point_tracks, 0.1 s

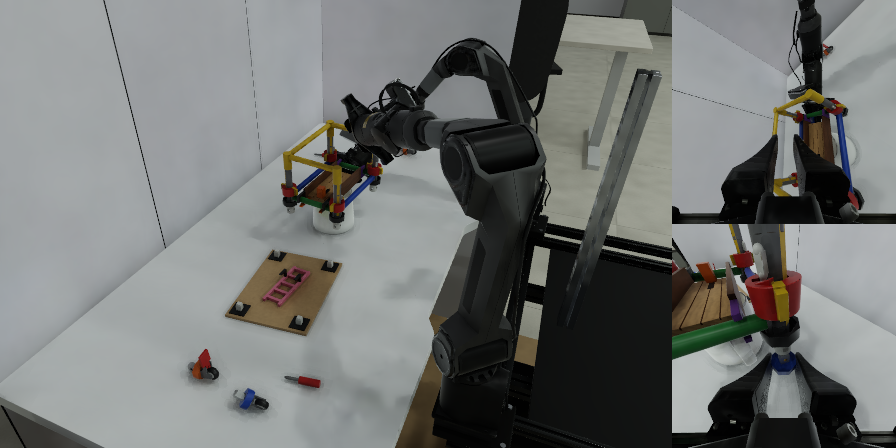R -7 -99 1243, -71 67 -21, -60 -42 68, 28. L 41 -185 1005, -25 -16 95, 56 78 28, 20. Camera 643, 0 -84 -55
0: (367.3, 151.6, 1.269)
1: (339.0, 187.0, 1.227)
2: (327.3, 179.8, 1.260)
10: (377.0, 129.2, 0.890)
11: (362.3, 138.6, 1.010)
12: (351.3, 121.9, 0.999)

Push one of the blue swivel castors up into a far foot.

0: (367.2, 151.6, 1.269)
1: (337.6, 186.1, 1.231)
2: (328.6, 180.5, 1.256)
10: (366.4, 117.2, 0.903)
11: (355.2, 125.6, 1.022)
12: (347.8, 118.8, 1.018)
